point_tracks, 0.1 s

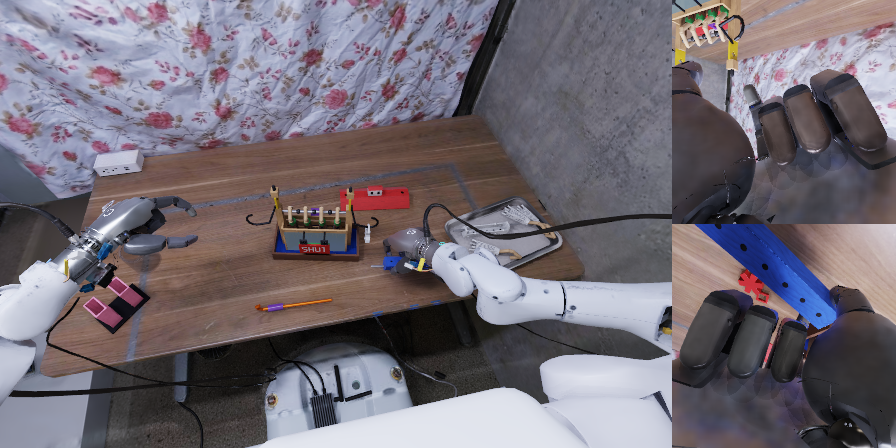R 150 106 888, -9 58 81, 2 82 -58, 26, tips -45 -138 236, -46 -177 241, -20 -140 138, -1 -141 133, 16 -150 128. L -298 6 684, 53 24 81, -21 -89 41, 43, tips -88 135 214, -88 192 219, -43 153 124, -25 150 119, -9 162 112. Camera 878, 0 -57 -83
0: (403.9, 239.5, 0.790)
1: (391.3, 256.4, 0.901)
2: (393.3, 271.6, 0.875)
3: (-0.045, -0.138, 0.236)
4: (-0.046, -0.177, 0.241)
5: (-0.020, -0.140, 0.138)
6: (-0.001, -0.141, 0.133)
7: (0.016, -0.150, 0.128)
10: (130.0, 210.6, 0.587)
11: (190.0, 213.3, 0.697)
12: (191.1, 240.9, 0.671)
13: (-0.088, 0.135, 0.214)
14: (-0.088, 0.192, 0.219)
15: (-0.043, 0.153, 0.124)
16: (-0.025, 0.150, 0.119)
17: (-0.009, 0.162, 0.112)

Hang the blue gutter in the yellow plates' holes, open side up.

0: (409.9, 231.0, 0.762)
1: (391.2, 252.2, 0.865)
2: (392.1, 259.0, 0.854)
10: (137.0, 208.6, 0.593)
11: (200.4, 211.8, 0.695)
12: (199.8, 240.2, 0.666)
13: (-0.088, 0.136, 0.214)
